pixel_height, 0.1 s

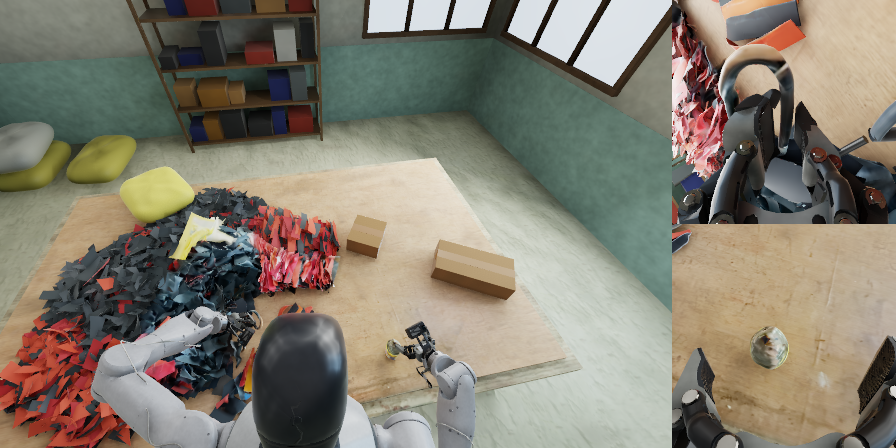R 293 1115 401, -38 57 73, 89 -1 46, 121. L -354 1217 497, 57 76 32, -51 63 -59, 11. Camera 1324, 1 75 66, 100 -1 0

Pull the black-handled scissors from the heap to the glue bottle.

R408338208500500500500 L252320124496502495489
